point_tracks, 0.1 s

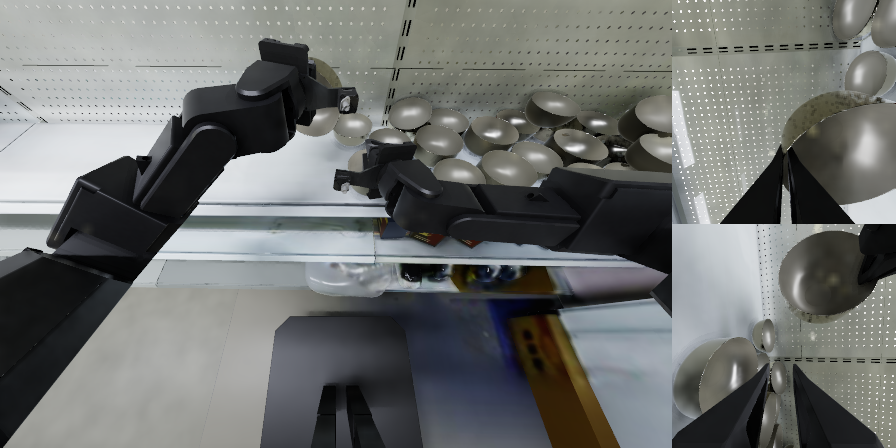R 67 -149 400, -32 -71 63, 9 -68 -73, 27. L -47 -268 339, 26 -80 53, -5 54 84, 4. Base. Camera 428, 0 -49 -87
0: (400.3, 185.0, 0.325)
1: (366.9, 160.4, 0.417)
2: (371.8, 138.3, 0.383)
10: (278.8, 99.3, 0.275)
11: (308.7, 74.7, 0.349)
12: (307.8, 57.4, 0.329)
base: (0.000, 0.000, 0.000)

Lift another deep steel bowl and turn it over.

0: (400.7, 185.9, 0.324)
1: (365.3, 166.4, 0.421)
2: (370.1, 143.5, 0.390)
10: (267.4, 103.4, 0.269)
11: (298.6, 67.6, 0.332)
12: (296.8, 53.0, 0.315)
